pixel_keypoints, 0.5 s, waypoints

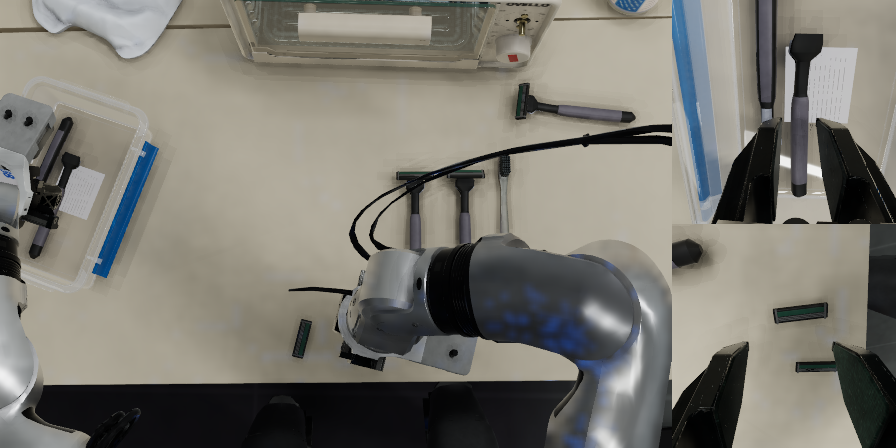R 26 95 788, -7 15 99, -25 95 -16, 47. L -296 -31 833, 10 -1 100, 94 32 -9, 20. Camera 842, -4 -17 -99

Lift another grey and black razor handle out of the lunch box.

R538650512531604511523713510 L151450500227461500196445500
